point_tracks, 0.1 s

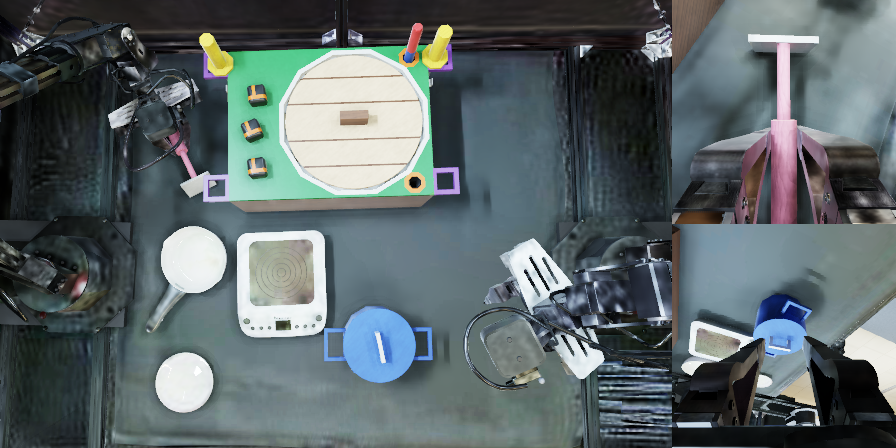R 214 113 594, -33 26 91, 46 88 -9, 33. L -286 -141 857, 18 64 75, -88 44 -16, 15. Camera 851, -1 -11 -99
0: (579.7, 302.2, 0.485)
1: (493.9, 294.1, 0.596)
2: (514.3, 331.3, 0.592)
10: (148.4, 91.4, 0.768)
11: (171.0, 151.1, 0.854)
12: (188.8, 143.2, 0.860)

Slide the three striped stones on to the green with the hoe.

0: (547.4, 240.4, 0.497)
1: (467.3, 241.0, 0.607)
2: (483.9, 279.8, 0.602)
10: (148.8, 91.6, 0.769)
11: (175.3, 149.3, 0.858)
12: (185.5, 144.8, 0.861)
